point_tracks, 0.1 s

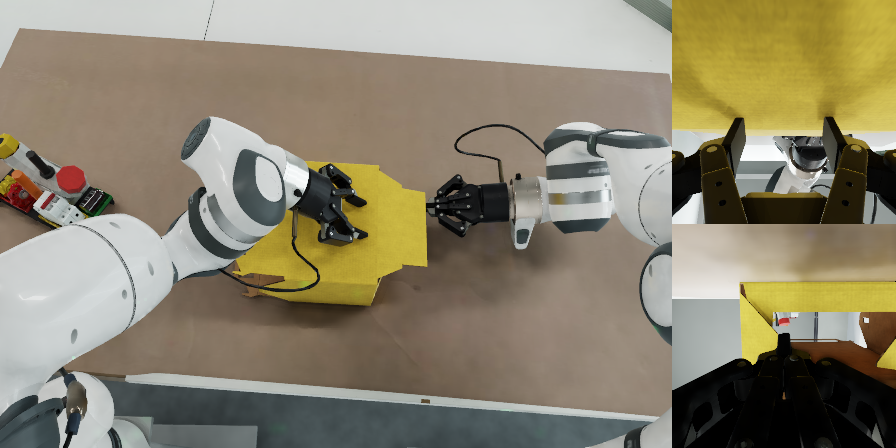R 168 -32 1017, -97 6 24, -5 90 -43, 0. L 45 -9 923, 68 31 66, 0 -90 43, 61. Camera 965, 2 -43 -90
0: (484.8, 203.5, 0.989)
1: (421.5, 203.5, 1.022)
2: (421.7, 212.5, 1.013)
10: (313.2, 195.8, 0.844)
11: (360.8, 199.0, 0.940)
12: (361.6, 240.0, 0.905)

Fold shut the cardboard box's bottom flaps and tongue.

0: (506.9, 211.6, 0.937)
1: (440.2, 213.7, 0.981)
2: (440.5, 223.2, 0.972)
10: (308.1, 207.6, 0.855)
11: (352.9, 211.3, 0.955)
12: (353.1, 251.8, 0.920)
